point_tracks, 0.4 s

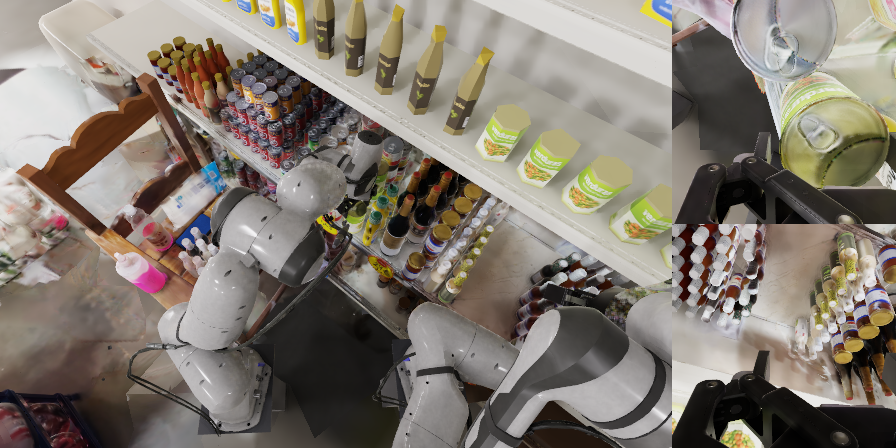R 430 135 628, 19 5 98, -94 -28 20, 89. L 66 -47 1233, -7 54 84, 82 -45 36, 89. Camera 1275, 1 -48 -88
0: (619.6, 313.9, 0.510)
1: (613.0, 310.4, 0.617)
2: (546.9, 290.4, 0.639)
10: (359.5, 188.8, 1.132)
11: (367.5, 203.7, 1.252)
12: (342.4, 217.3, 1.213)

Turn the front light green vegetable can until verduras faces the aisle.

0: (619.7, 313.8, 0.510)
1: (613.0, 310.4, 0.618)
2: (546.9, 290.4, 0.639)
10: (359.4, 189.0, 1.133)
11: (362.5, 206.5, 1.245)
12: (347.3, 214.7, 1.222)
